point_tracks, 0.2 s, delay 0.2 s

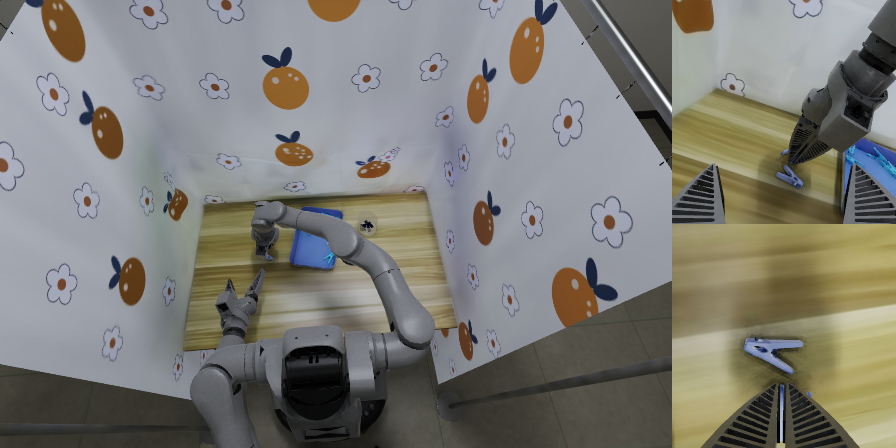R -285 90 1507, -14 34 93, -99 -13 -11, 4. L -318 187 1308, -4 -61 79, 93 -31 -19, 119. Camera 1385, -1 -48 -88
0: (265.3, 237.2, 1.396)
1: (269.2, 246.5, 1.509)
2: (263.3, 245.8, 1.506)
10: (240.4, 303.3, 1.213)
11: (263.7, 271.4, 1.295)
12: (229.0, 282.4, 1.322)

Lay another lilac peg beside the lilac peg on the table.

0: (265.6, 237.3, 1.399)
1: (271.4, 246.8, 1.512)
2: (261.9, 245.7, 1.508)
